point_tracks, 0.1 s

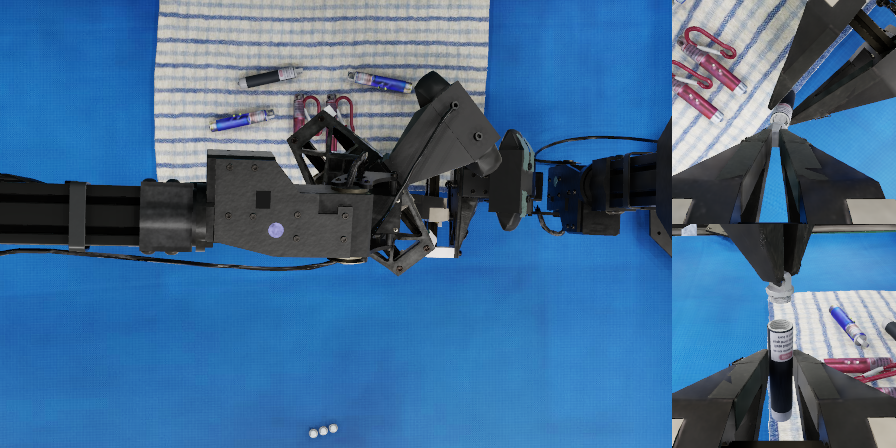R 31 -44 793, -100 -4 1, 4 -100 -1, 11. L 28 -44 736, 9 -21 97, 63 77 11, 3. Camera 860, 1 0 -100
0: (482.2, 186.4, 0.791)
1: (365.5, 196.6, 0.793)
2: (366.8, 166.7, 0.792)
10: (358.1, 200.5, 0.619)
11: (373.0, 187.5, 0.737)
12: (358.1, 169.2, 0.734)

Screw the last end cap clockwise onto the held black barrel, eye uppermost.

0: (482.2, 186.5, 0.791)
1: (365.7, 191.3, 0.793)
2: (366.5, 172.0, 0.792)
10: (358.0, 200.6, 0.623)
11: (371.0, 186.7, 0.742)
12: (358.1, 170.7, 0.739)
